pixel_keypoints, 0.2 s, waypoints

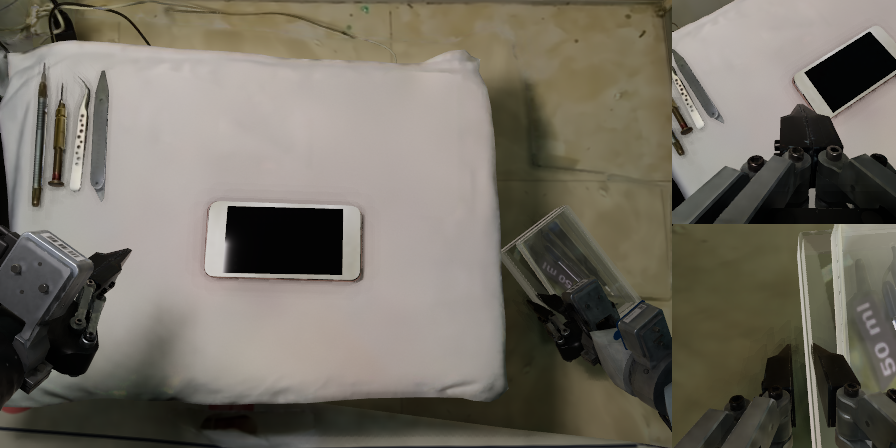R 278 107 937, -36 -26 90, 81 -57 16, 14. L -171 26 543, 30 -39 87, 82 57 -3, 0. Camera 701, 8 -18 -98

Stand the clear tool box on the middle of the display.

R756666502686626502708602503 L184666500
